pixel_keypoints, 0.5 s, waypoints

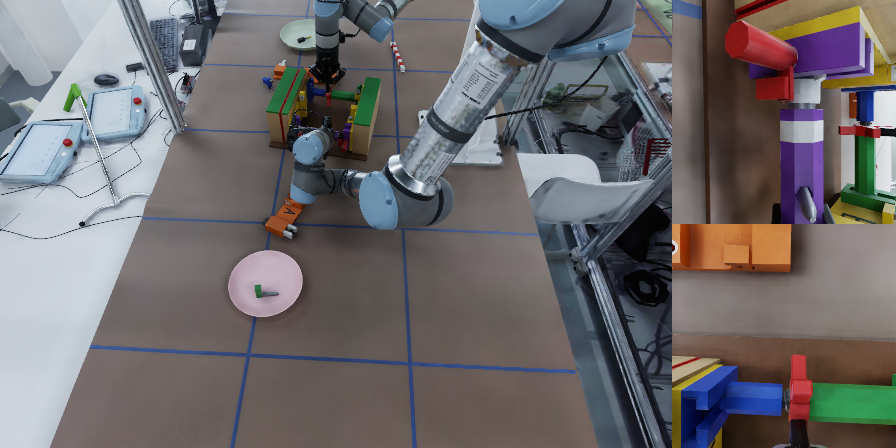R -28 -484 1484, 0 58 81, 98 17 -12, 1. L -22 -299 1393, 18 -33 93, 11 -93 -35, 31. Camera 1026, 0 -58 -82

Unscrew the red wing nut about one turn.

R492253499491299499494299500 L486375500494352498493382502
